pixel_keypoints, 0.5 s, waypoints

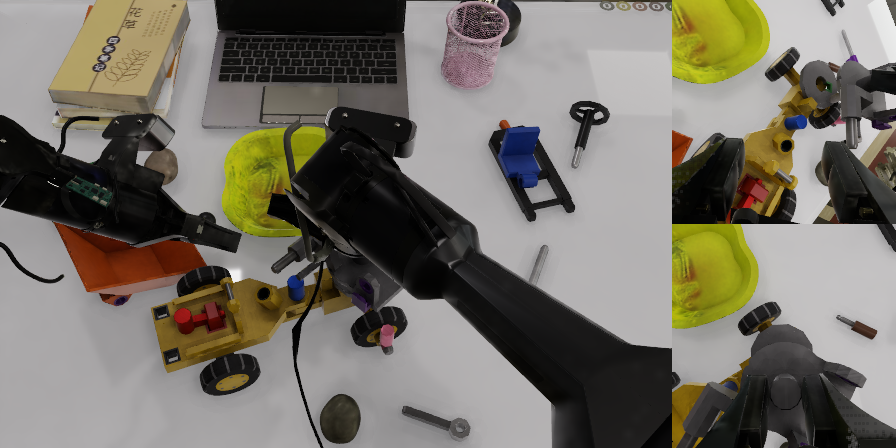R 27 12 669, 10 18 98, 97 21 -14, 20. L -129 11 683, 69 26 68, 67 12 -73, 49. Camera 726, 0 -56 -83

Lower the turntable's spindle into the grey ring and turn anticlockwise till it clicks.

R520466494519482495540488500 L262465500392524497353510502
